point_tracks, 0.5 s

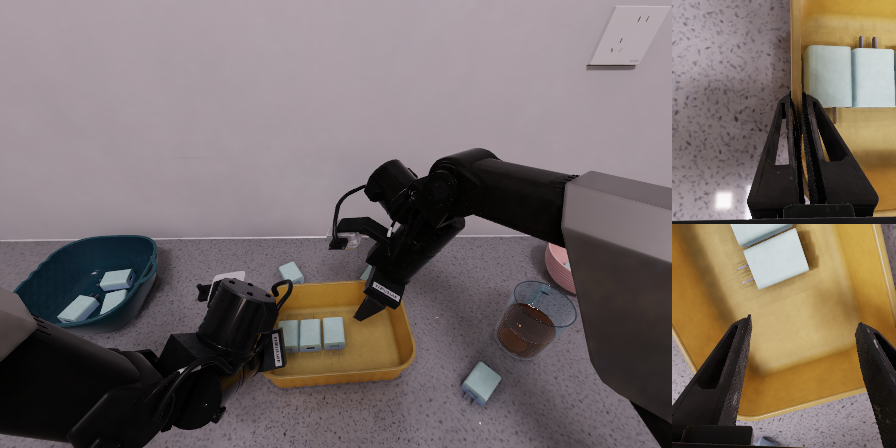R 47 114 469, -41 67 62, 30 -55 78, 62. L -115 175 454, 7 13 99, 98 -17 -4, 7. Camera 489, 0 -77 -64
0: (408.7, 249.5, 0.394)
1: (359.6, 316.9, 0.437)
2: (371.5, 278.4, 0.501)
10: (226.7, 365.9, 0.336)
11: (268.9, 337.9, 0.454)
12: (251.9, 340.6, 0.455)

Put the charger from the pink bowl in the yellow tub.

0: (459.3, 224.8, 0.387)
1: (403.6, 290.6, 0.442)
2: (426.0, 262.2, 0.497)
10: (226.9, 365.8, 0.336)
11: (267.5, 338.1, 0.454)
12: (253.5, 340.3, 0.455)
